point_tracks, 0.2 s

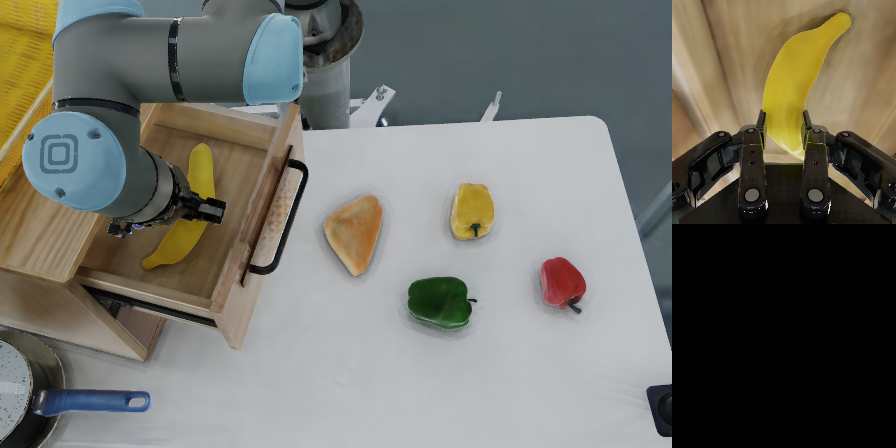R -186 -19 824, 11 12 99, -96 -24 13, 35. Camera 998, -2 -44 -90
0: (156.7, 194.9, 0.705)
1: (212.2, 214.8, 0.820)
2: (172.7, 204.7, 0.828)

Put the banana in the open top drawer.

0: (157.4, 196.2, 0.708)
1: (220.3, 217.8, 0.822)
2: (165.9, 203.9, 0.832)
